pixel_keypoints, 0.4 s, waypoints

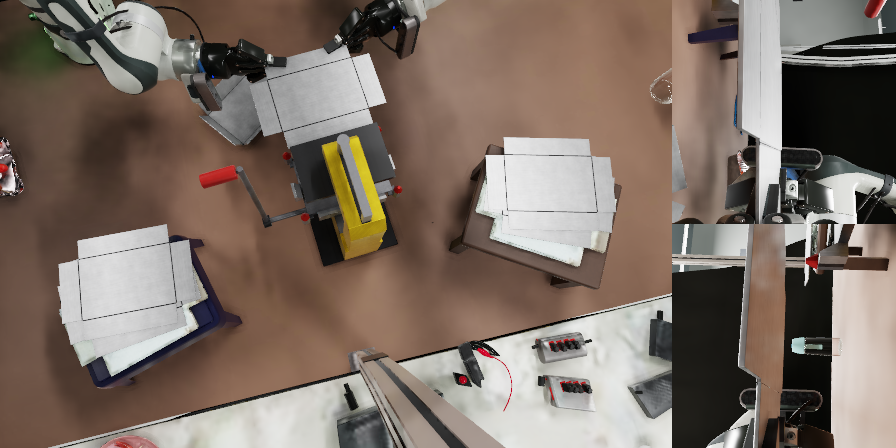R -121 -350 962, 100 5 -4, 3 24 97, 3. L -12 -385 971, -82 55 -12, -1 -22 -97, 3. Camera 1078, 0 -21 -98

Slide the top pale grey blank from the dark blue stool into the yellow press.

R406339479461339482462344476 L557275479512315482512321475
